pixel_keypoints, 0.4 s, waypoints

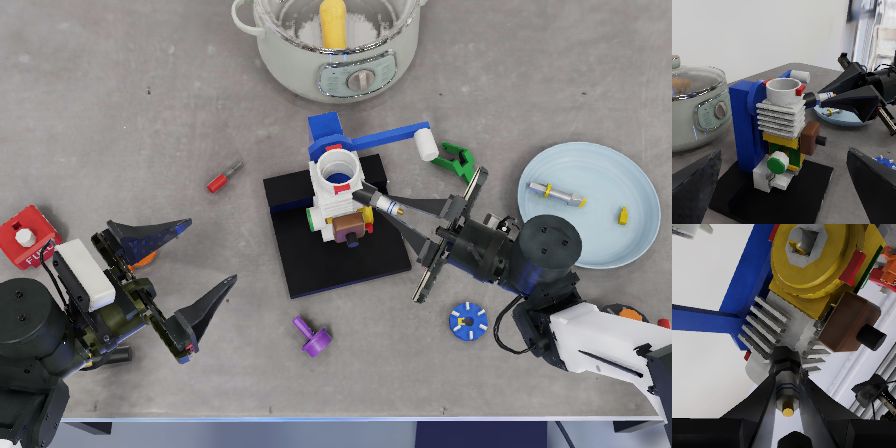R 62 -21 780, -86 -44 24, -44 90 7, 13. L -137 32 706, 77 -52 36, 63 70 -34, 79. Camera 878, 0 -41 -91

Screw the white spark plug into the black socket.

R647542500562444499544499500 L266644500398601499342494501
